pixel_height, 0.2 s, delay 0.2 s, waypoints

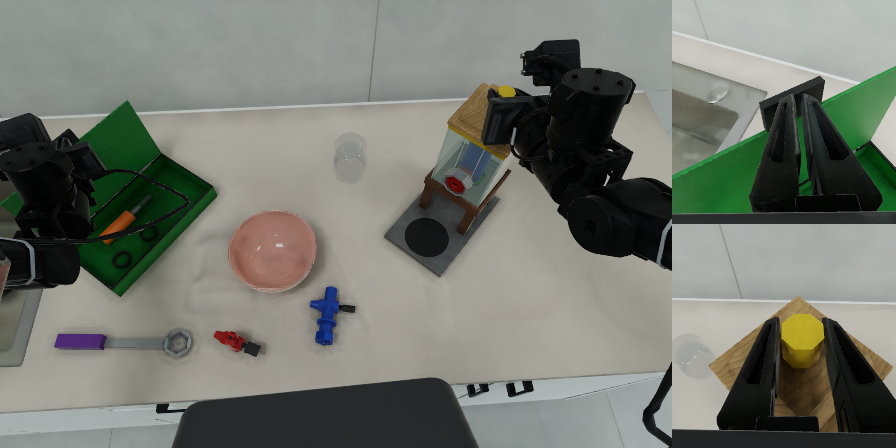R 226 430 423, -9 33 94, 100 1 9, 22. L -417 527 416, -42 25 87, 90 -1 43, 4. Camera 722, 0 88 47, 100 0 0

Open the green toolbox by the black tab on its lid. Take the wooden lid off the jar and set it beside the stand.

R505096292500500500478 L062147192499500500499
